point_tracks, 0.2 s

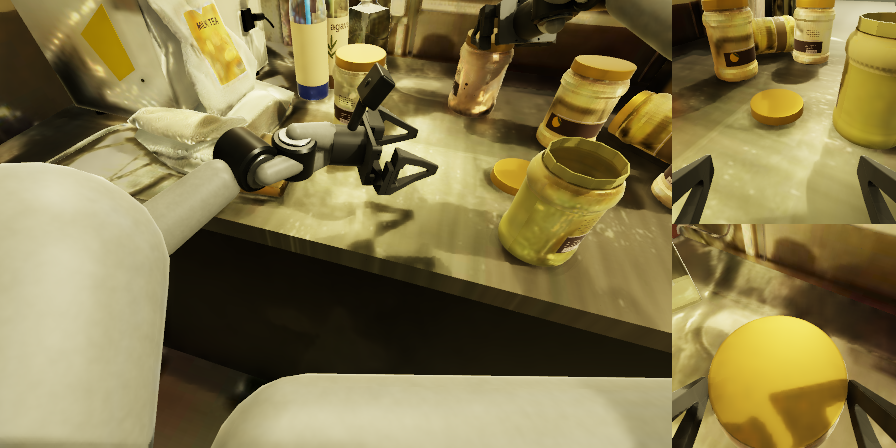R 309 -359 635, -12 -25 96, 99 -10 9, 88. L 124 -110 493, 98 1 20, 13 73 -68, 90. Base. Camera 377, 0 -68 -73
0: (541.9, 14.3, 0.520)
1: (470.3, 37.8, 0.630)
2: (523.8, 34.9, 0.640)
10: (340.3, 145.3, 0.469)
11: (431.0, 173.2, 0.456)
12: (409.0, 130.4, 0.530)
base: (0.000, 0.000, 0.000)

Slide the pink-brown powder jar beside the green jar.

0: (539.7, 14.7, 0.522)
1: (473.4, 38.4, 0.633)
2: (516.5, 36.0, 0.642)
10: (340.3, 145.3, 0.469)
11: (431.1, 173.3, 0.456)
12: (409.0, 130.4, 0.530)
